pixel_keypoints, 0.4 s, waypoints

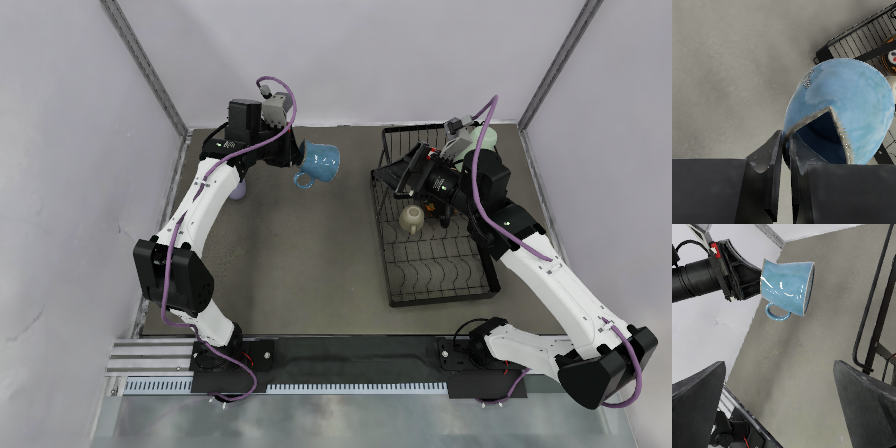R 114 -102 752, -65 -54 54, 65 -2 76, 84. L -94 -169 904, 55 -28 79, 83 25 -49, 4. Camera 962, -3 -48 -88

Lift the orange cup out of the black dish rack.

R607448492550415559590428520 L431403538457404556451401548
